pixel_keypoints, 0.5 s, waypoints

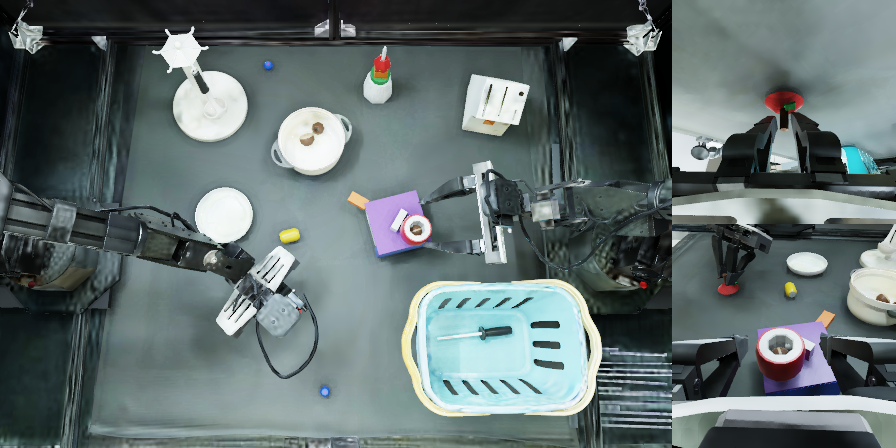R 146 -1 757, -92 14 38, -7 -98 20, 60. L -84 145 801, 45 53 72, 64 -75 16, 13. Camera 850, 0 -21 -98

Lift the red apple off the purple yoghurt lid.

R658491538584545536579470536 L400572458454607463437639461
